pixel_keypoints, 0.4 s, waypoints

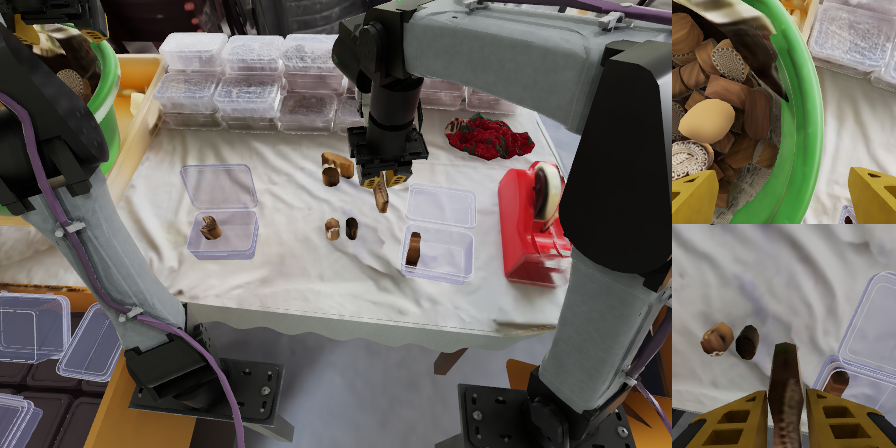R 68 -69 560, -1 51 86, 99 -10 7, 17. L -385 -269 508, -20 15 97, 96 -16 22, 67. Camera 548, -5 -58 -82

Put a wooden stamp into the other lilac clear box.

R627397409594474434608477428 L283149563351263530294259556
